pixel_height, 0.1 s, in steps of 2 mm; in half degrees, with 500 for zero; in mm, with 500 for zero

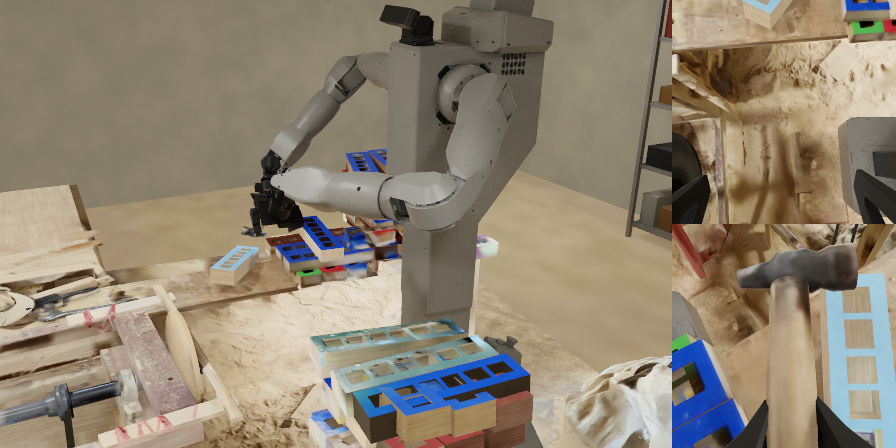R -250 836 2316, -12 76 -65, -99 -1 16, 25. L -170 682 1819, -23 78 58, 94 2 34, 89. Camera 1819, 0 34 94, 100 0 0

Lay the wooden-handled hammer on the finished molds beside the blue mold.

R274221491499482499483 L273230569500500500501
